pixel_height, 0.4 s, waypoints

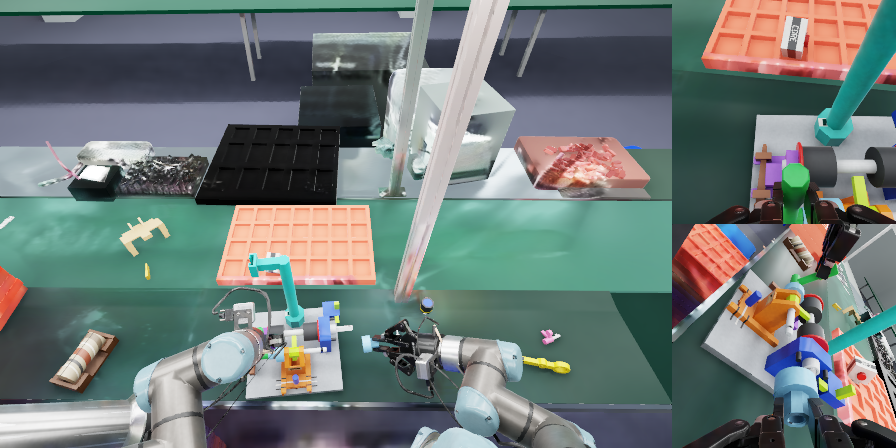R 106 869 395, -80 49 35, -16 -73 66, 23. L -188 838 390, -3 87 50, 100 -2 9, 20. Camera 974, 0 73 68, 100 0 0

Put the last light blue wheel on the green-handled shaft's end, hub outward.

R355346101490501512477 L260340136500500500480
